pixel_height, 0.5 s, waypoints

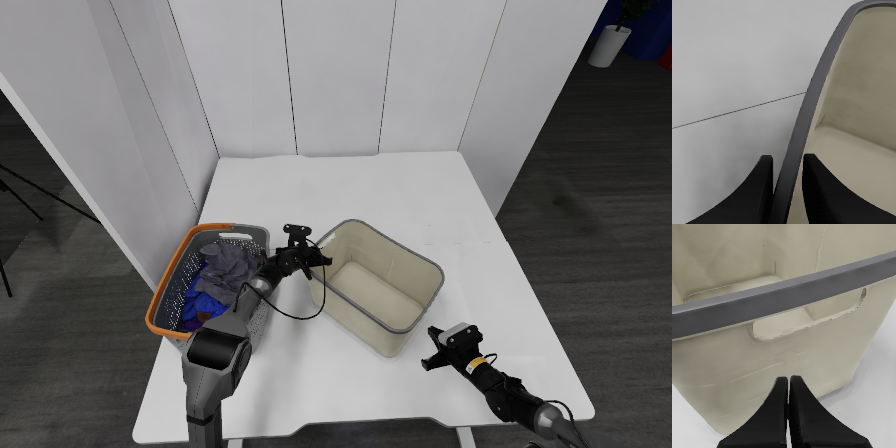R 248 799 370, -39 45 80, 90 -1 44, 0. L -64 779 613, 35 62 70, 93 -14 -34, 16. Camera 968, 0 73 68, 100 0 0

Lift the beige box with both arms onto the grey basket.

R429327152503503502500 L313252186499501501484
